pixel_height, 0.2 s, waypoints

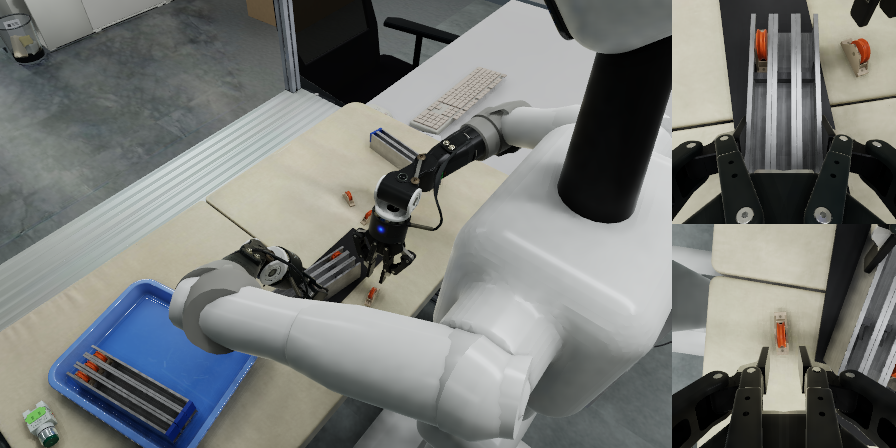R 82 814 580, -13 98 -18, -84 -1 54, 27. L -51 838 576, 42 84 34, 64 0 -77, 64. Camera 881, 0 75 66, 100 0 0

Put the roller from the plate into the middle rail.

R377276058500499499501 L314283043500500500459
